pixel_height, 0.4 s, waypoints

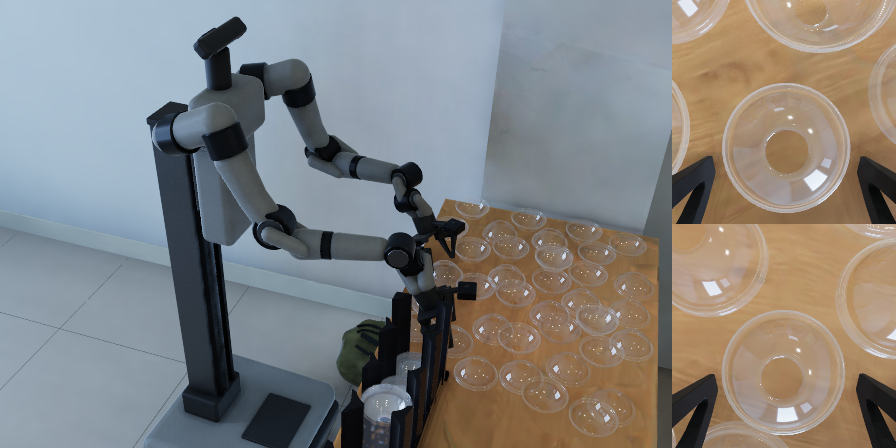R 263 1197 1315, 51 85 -10, -19 0 -98, 89. L 272 1200 1581, 38 85 -36, -68 -1 -73, 89. Base. Camera 1239, 0 56 83, 100 0 0

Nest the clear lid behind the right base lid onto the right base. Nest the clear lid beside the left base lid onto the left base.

R451334031 L442266029500501499500 B500500500
